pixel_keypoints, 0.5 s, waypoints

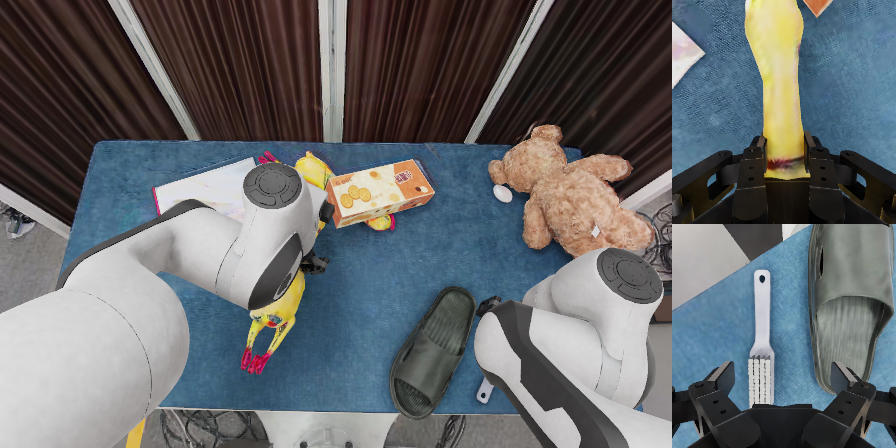R 307 198 751, -3 44 90, -86 -47 20, 85. L -76 75 803, 0 37 93, 91 39 -15, 28. Camera 890, 0 -37 -93

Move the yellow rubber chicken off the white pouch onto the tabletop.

R683643491681691491628648491 L480568503488594507478591499
